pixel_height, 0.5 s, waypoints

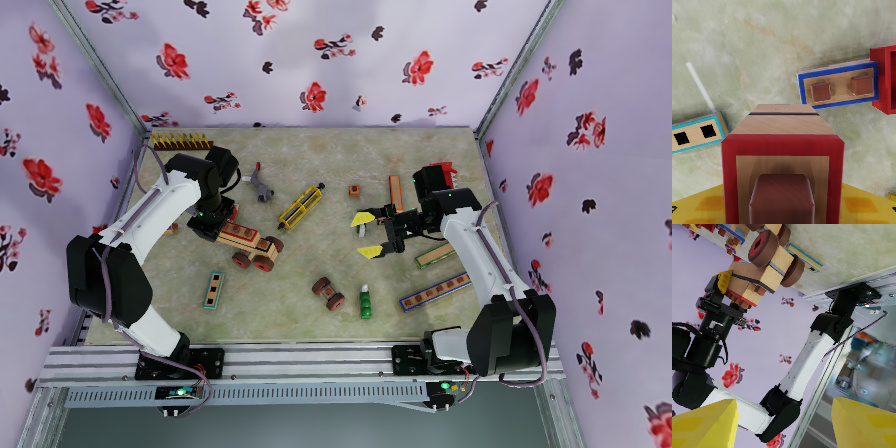R 65 676 343, -92 38 -7, 25 44 -86, 48. L -280 780 412, -14 99 3, 35 2 94, 31. Camera 912, 2 88 48, 100 -2 0

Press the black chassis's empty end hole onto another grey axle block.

R359236237499500500500 L244238128504511509469
